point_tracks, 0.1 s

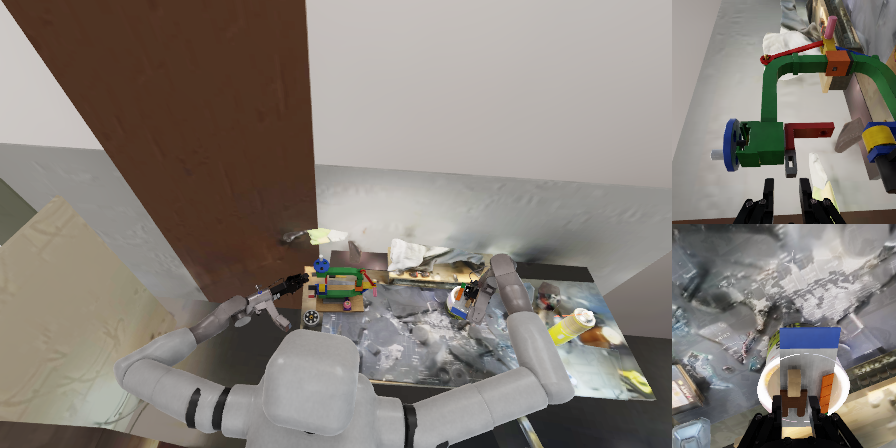R 512 286 1114, 5 54 84, -84 -43 34, 24. L -115 204 1117, 86 -36 36, -4 66 75, 23. Camera 1193, 2 -65 -76
0: (483.6, 288.4, 1.014)
1: (477.8, 303.1, 1.107)
2: (466.3, 297.0, 1.121)
10: (275.9, 292.3, 1.074)
11: (305.8, 281.1, 1.133)
12: (305.3, 275.2, 1.101)

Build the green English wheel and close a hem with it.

0: (482.5, 288.8, 1.018)
1: (478.0, 304.0, 1.110)
2: (465.0, 297.3, 1.127)
10: (275.9, 292.2, 1.074)
11: (305.8, 281.0, 1.133)
12: (305.4, 275.2, 1.102)
